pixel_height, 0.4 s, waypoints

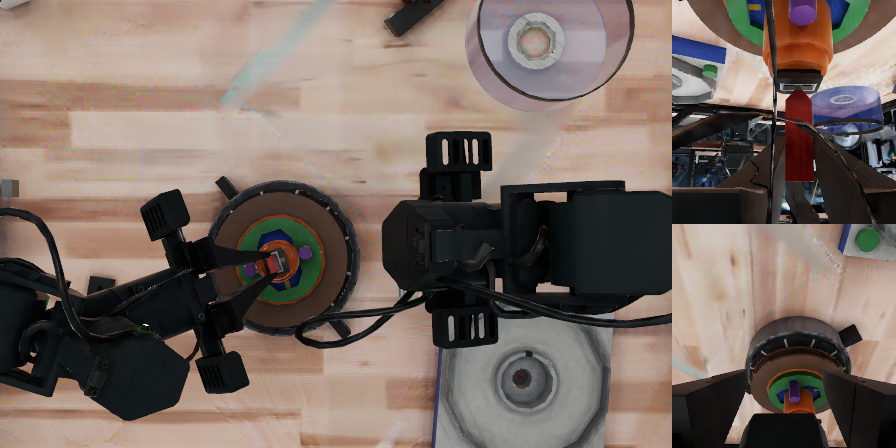R 85 679 -12, -33 94 0, 4 1 -100, 52. L -67 679 -41, 76 59 27, -34 0 94, 15. Camera 856, 0 100 0, 100 0 0

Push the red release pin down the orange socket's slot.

R425237175500500499499 L266266145501502500485
